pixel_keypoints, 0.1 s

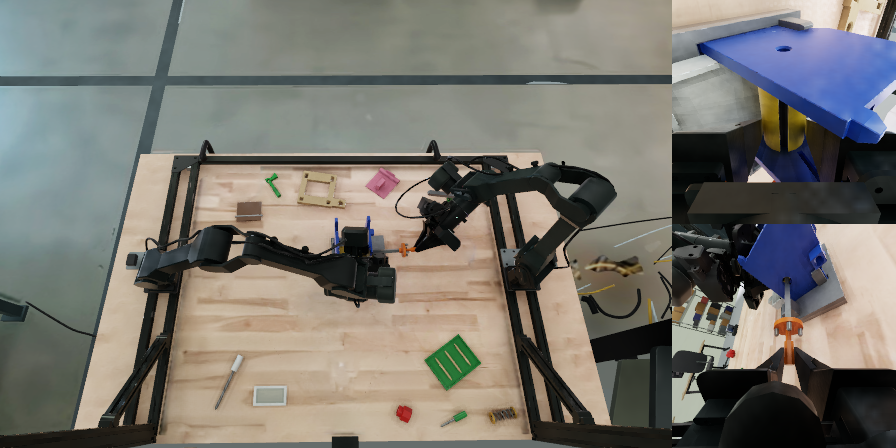R 213 61 1032, -68 70 22, -5 -34 94, 11. L 60 75 1024, 22 -32 92, -3 -95 -32, 35. Camera 1027, 1 -42 -91

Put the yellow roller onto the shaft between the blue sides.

R615486500582538505580533495 L515574500523538505523550495
